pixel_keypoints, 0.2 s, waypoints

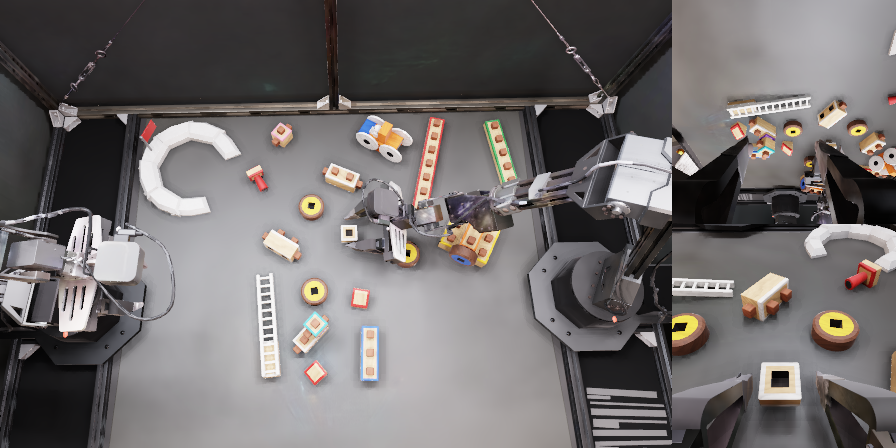R 28 15 938, -87 17 47, -1 -95 31, 51. L -289 88 702, 42 28 86, -2 -95 32, 51. Camera 925, -1 -31 -95

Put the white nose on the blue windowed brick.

R570497496514540494512484496 L234565502309555502303626503
